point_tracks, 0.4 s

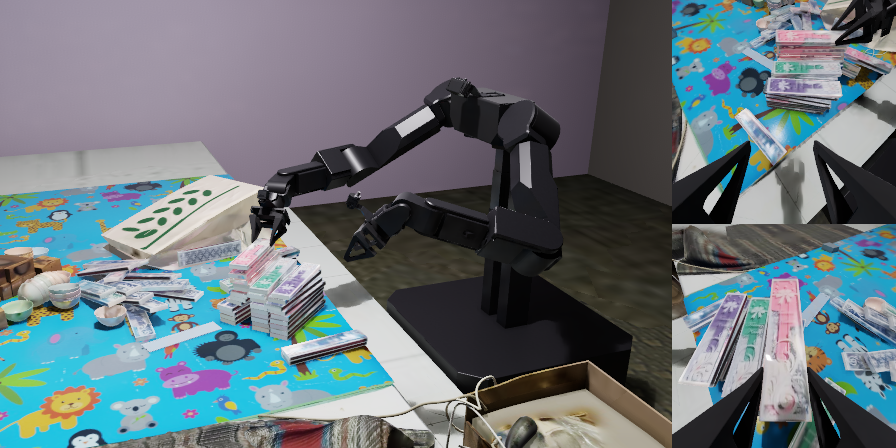R -199 46 1872, -21 83 -51, -97 -10 24, 48. L 40 64 1634, -68 60 43, 28 -32 90, 72. Camera 853, 0 -94 -34
0: (274.0, 204.8, 1.933)
1: (274.4, 242.3, 1.863)
2: (250.8, 239.7, 1.880)
10: (389.3, 220.9, 1.583)
11: (358.1, 244.5, 1.675)
12: (347.8, 258.4, 1.592)

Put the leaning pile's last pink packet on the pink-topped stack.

0: (274.2, 207.5, 1.936)
1: (272.5, 245.0, 1.868)
2: (253.4, 243.0, 1.882)
10: (389.3, 221.0, 1.583)
11: (358.0, 244.6, 1.675)
12: (347.9, 258.6, 1.592)
